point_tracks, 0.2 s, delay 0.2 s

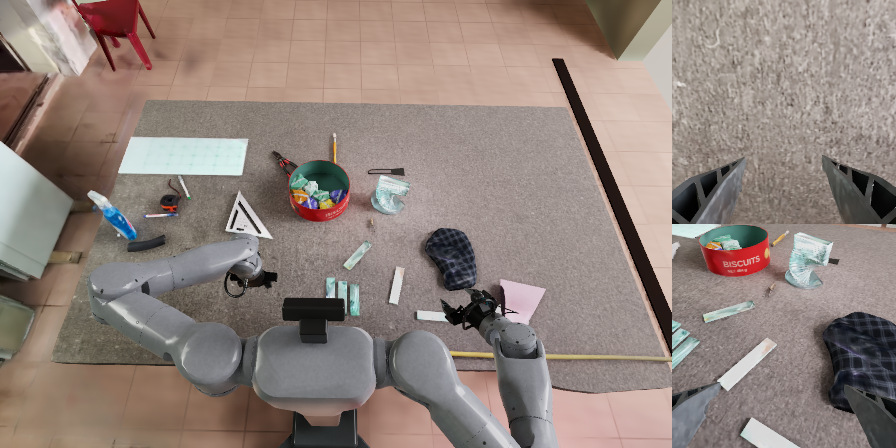R 350 212 1148, -33 -34 88, 92 -32 22, 82. L -251 211 1265, -1 50 86, 100 2 0, 50. Camera 1303, 1 -50 -86
0: (481.6, 318.4, 1.042)
1: (439.8, 302.3, 1.137)
2: (469.5, 289.7, 1.159)
10: (252.3, 274.5, 1.162)
11: (269.5, 289.2, 1.265)
12: (247.9, 288.8, 1.265)

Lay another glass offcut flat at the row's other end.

10: (232.7, 272.8, 1.154)
11: (251.7, 287.6, 1.258)
12: (229.9, 287.3, 1.257)
